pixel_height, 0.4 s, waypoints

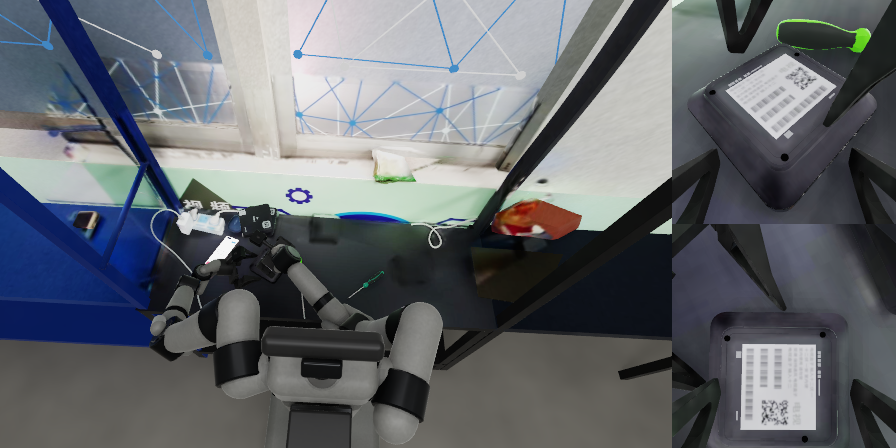R -197 1174 572, -43 87 26, 51 -1 86, 89. L -251 1206 556, 85 47 22, 25 0 -97, 89. Camera 1221, 2 85 52, 100 -2 0

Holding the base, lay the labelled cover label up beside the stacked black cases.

R270257063501498501501 L256267016501500501501
